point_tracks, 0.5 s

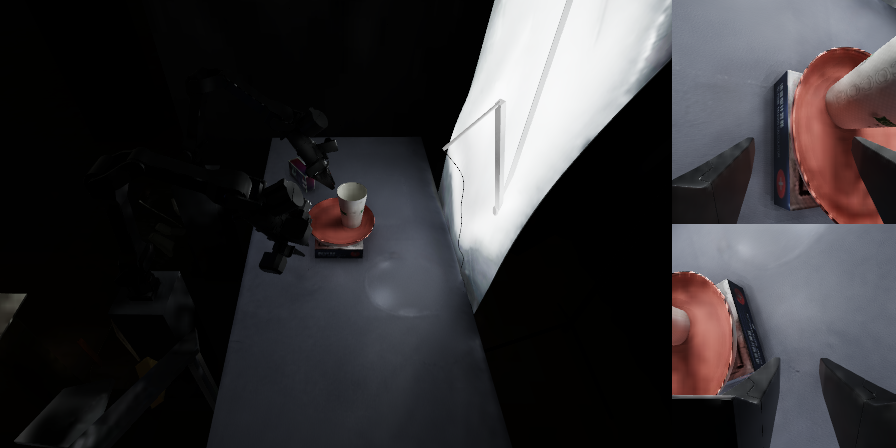R -81 60 964, 51 50 70, -33 87 -37, 24. L -14 -121 1196, 58 79 21, -2 28 -96, 59. Camera 849, -1 -72 -69
0: (271.9, 224.3, 0.880)
1: (306.0, 240.7, 0.972)
2: (299.4, 256.7, 0.956)
10: (307.7, 151.4, 1.170)
11: (331.0, 186.5, 1.158)
12: (331.7, 181.9, 1.234)

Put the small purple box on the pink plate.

0: (269.2, 224.8, 0.872)
1: (303.9, 241.4, 0.964)
2: (297.2, 257.7, 0.947)
10: (307.5, 150.7, 1.169)
11: (330.8, 185.9, 1.158)
12: (331.5, 181.3, 1.233)
